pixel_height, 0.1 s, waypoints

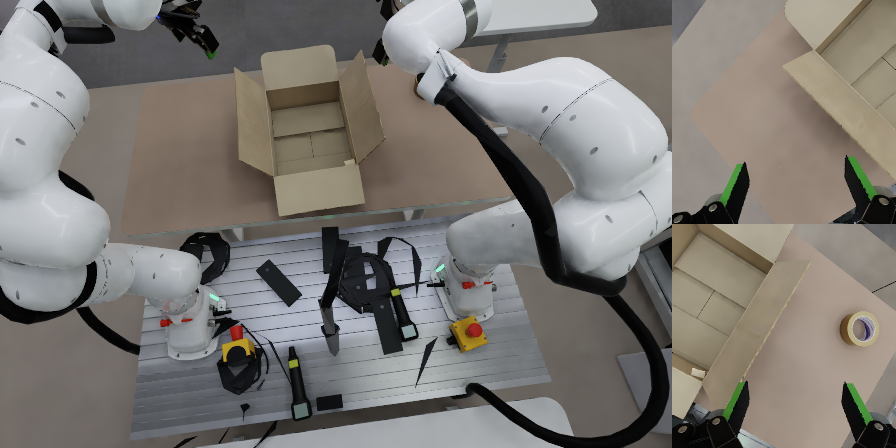R 130 608 744, -5 91 40, 75 -23 62, 88. L -346 600 757, 0 95 30, 85 16 -51, 88. Camera 977, -2 90 43, 100 2 0

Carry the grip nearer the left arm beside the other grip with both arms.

R395051368500500500468 L198050375500500500490
